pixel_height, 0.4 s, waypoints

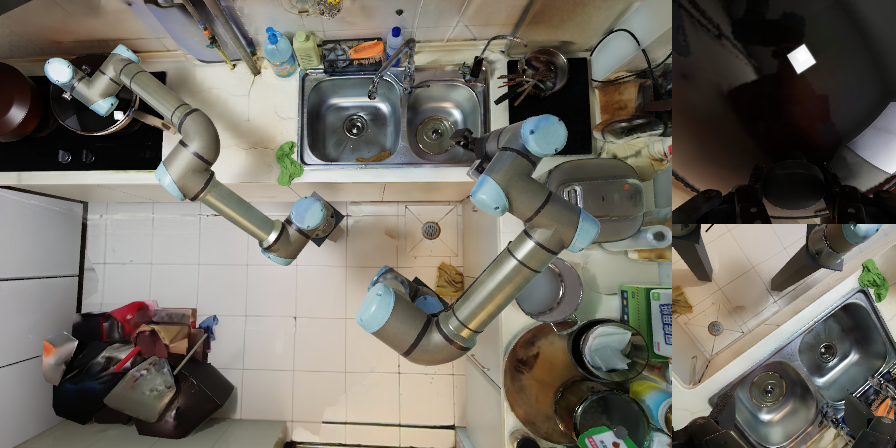R 247 1010 265, -21 96 15, -79 -26 56, 87. L -1048 1297 630, -45 85 25, -54 -4 -84, 49. Camera 1530, -9 99 9, 100 9 0

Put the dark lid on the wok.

R466155521500500500499 L083087229500500500459
